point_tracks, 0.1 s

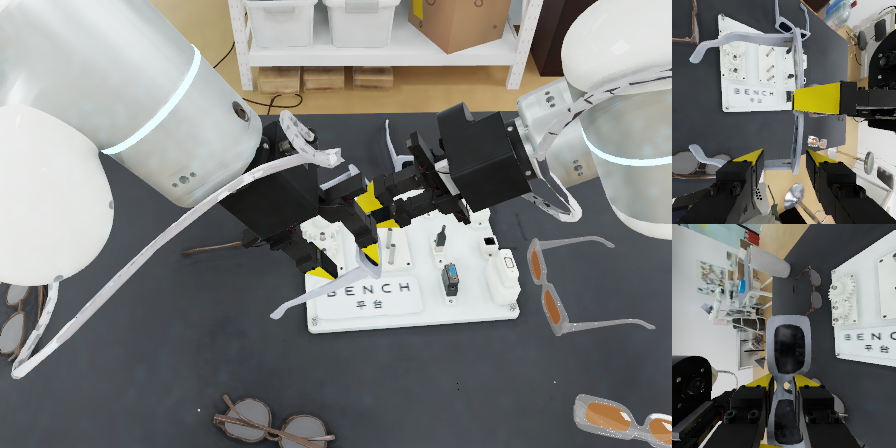R 37 -13 607, -85 35 39, 52 55 65, 19. L 15 37 566, 55 54 63, 83 -39 -40, 46. Camera 685, 0 -65 -76
0: (474.3, 170.1, 0.561)
1: (360.8, 202.0, 0.594)
2: (378.2, 222.4, 0.620)
10: (277.9, 192.2, 0.490)
11: (379.4, 248.1, 0.553)
12: (324.3, 271.6, 0.579)

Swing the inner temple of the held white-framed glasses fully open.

0: (475.3, 169.0, 0.562)
1: (366.5, 205.8, 0.602)
2: (375.3, 216.1, 0.615)
10: (262.9, 169.2, 0.477)
11: (368.8, 228.9, 0.540)
12: (312.1, 254.4, 0.567)
